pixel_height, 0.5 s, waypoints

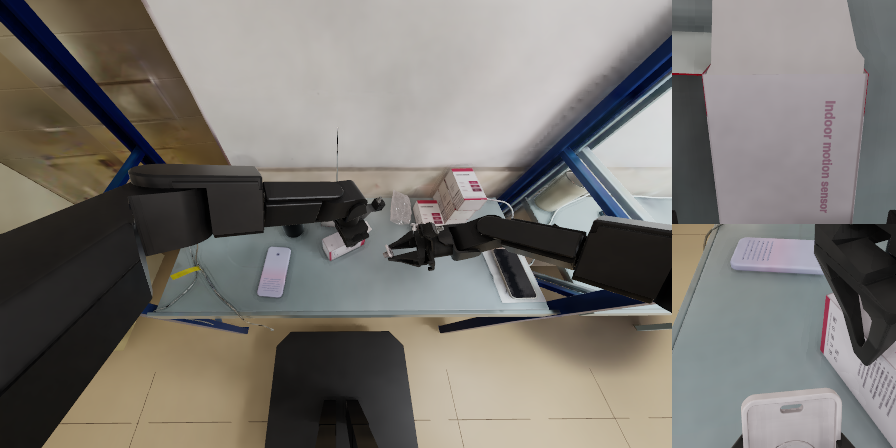R 144 505 215, -94 35 -4, -4 0 100, 27. L 33 547 292, 1 100 2, 45 1 -89, 73. Base. Camera 627, 0 86 51, 100 0 0

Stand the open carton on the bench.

R392253122500500500494 L344237055499498501493
